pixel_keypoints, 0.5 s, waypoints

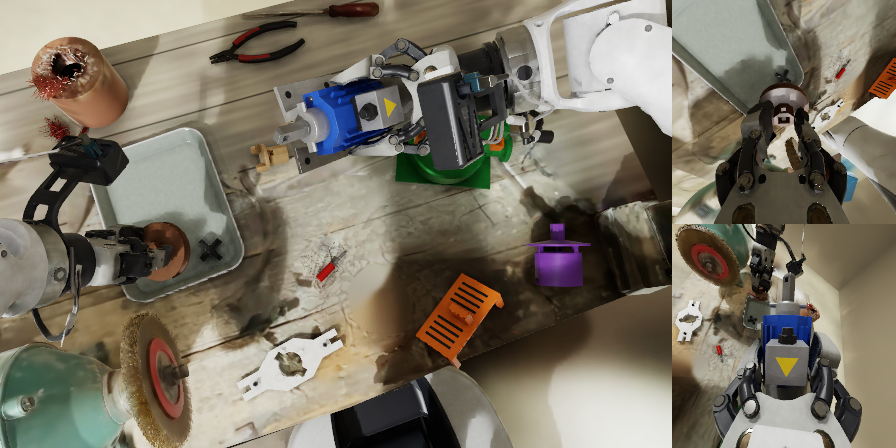R 10 -107 465, -95 21 21, -27 -91 -31, 65. L -221 35 560, 29 -2 96, 95 14 -28, 27. Camera 703, 4 -21 -98

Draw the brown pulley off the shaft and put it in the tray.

R632290500516372486504306514 L251544604313548601300538581
